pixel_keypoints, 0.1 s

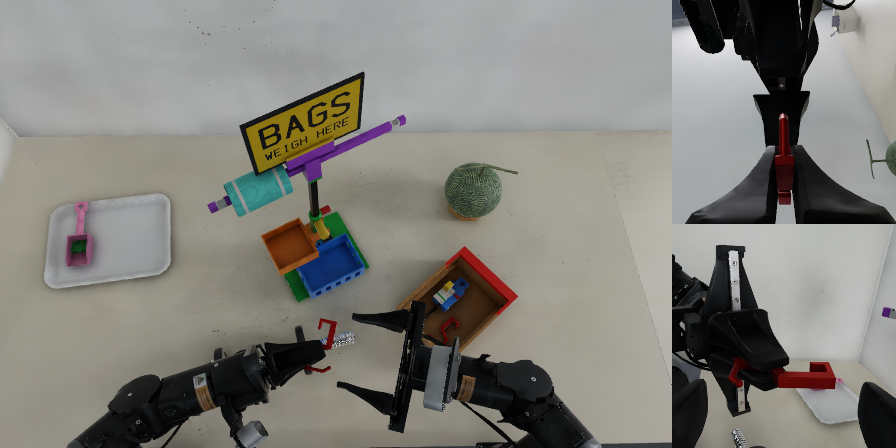R 25 167 679, -97 -21 9, 23 -92 32, 83. L -30 169 682, 95 -30 8, 2 34 94, 8. Camera 1046, 0 -43 -90

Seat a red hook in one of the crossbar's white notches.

R604721501505751500523629502 L390735500478693495477690505
